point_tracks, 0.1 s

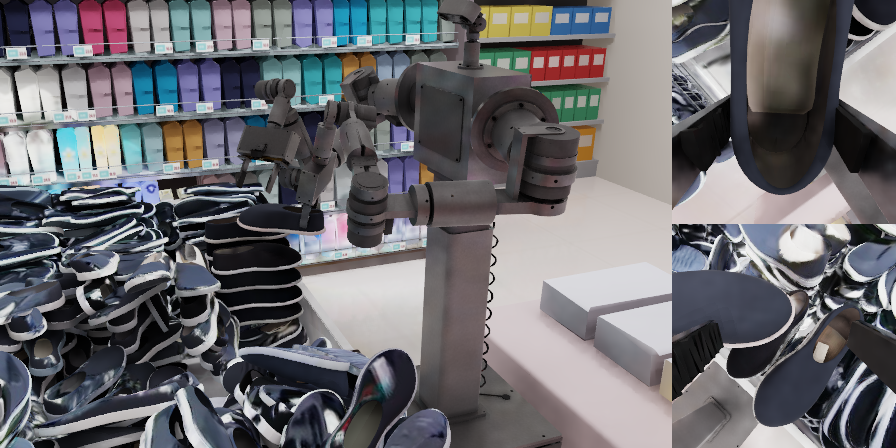R -226 -106 1901, -29 94 -20, -87 -17 46, 90. L -74 -16 1800, -20 85 48, 28 -42 86, 57. Camera 1068, 0 -94 -34
0: (267.7, 145.9, 1.925)
1: (270.9, 188.5, 1.876)
2: (238.4, 182.8, 1.927)
10: (316.6, 177.3, 1.742)
11: (312.4, 211.9, 1.833)
12: (303.1, 224.0, 1.767)

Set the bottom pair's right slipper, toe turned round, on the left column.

0: (268.1, 146.4, 1.924)
1: (275.8, 188.7, 1.878)
2: (240.3, 184.4, 1.916)
10: (311.0, 177.3, 1.742)
11: (306.7, 214.7, 1.818)
12: (300.5, 220.2, 1.788)
